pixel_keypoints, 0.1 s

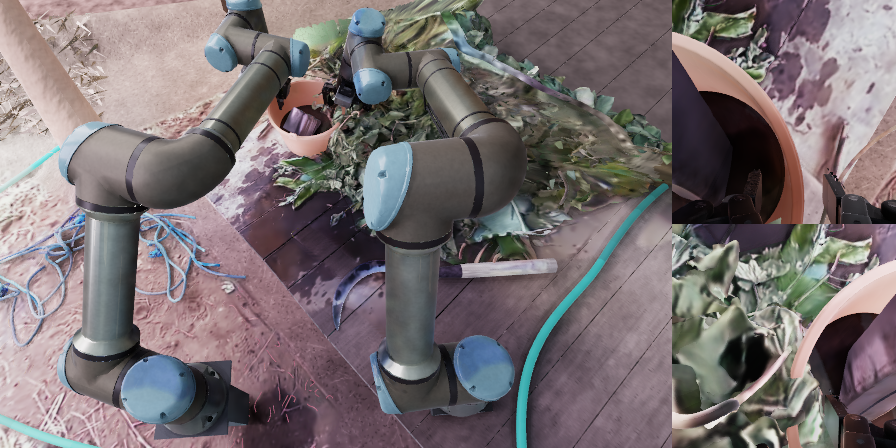R 15 -301 1147, -18 41 90, -93 -36 -3, 46. L -183 -353 1184, 8 49 87, -94 -24 23, 46. Camera 1031, -1 -47 -88

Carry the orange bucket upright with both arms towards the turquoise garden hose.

R513299509514350508496338508 L429270503429318502447323504
